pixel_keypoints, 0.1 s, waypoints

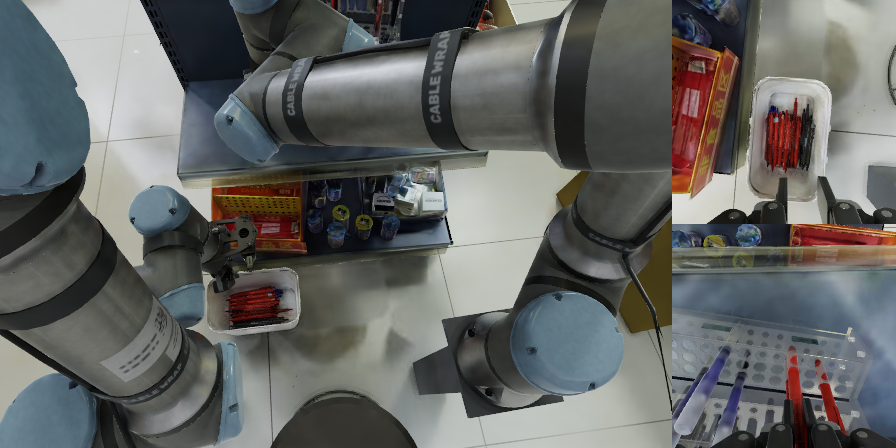R -101 -253 755, -3 11 99, -100 8 -4, 9. L -221 98 816, 9 38 92, 21 90 -39, 24. Camera 1250, 0 -42 -91

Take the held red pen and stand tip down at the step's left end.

R442261500459308501439311500 L375542500398585499396552502
